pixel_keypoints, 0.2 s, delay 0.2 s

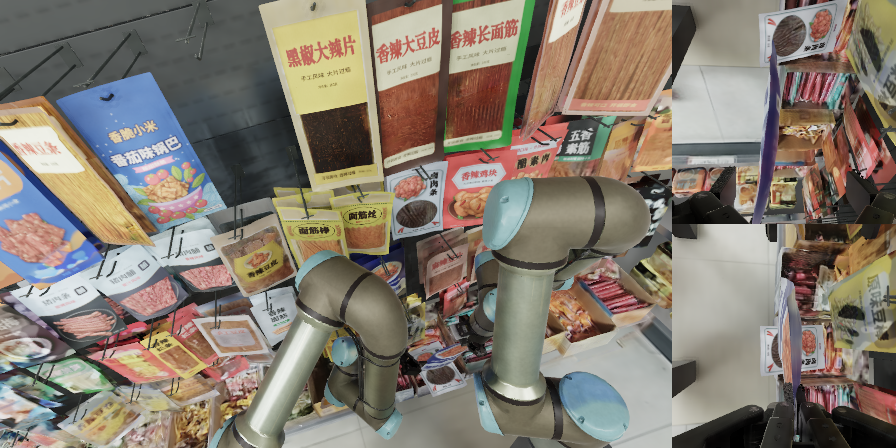R 406 372 1069, 2 59 81, -25 -78 57, 3. L 262 404 1094, 79 19 58, -32 -68 66, 88. Camera 1800, -17 -69 -70

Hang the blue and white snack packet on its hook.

R641657500629680502628673497 L555704502576676494589726501
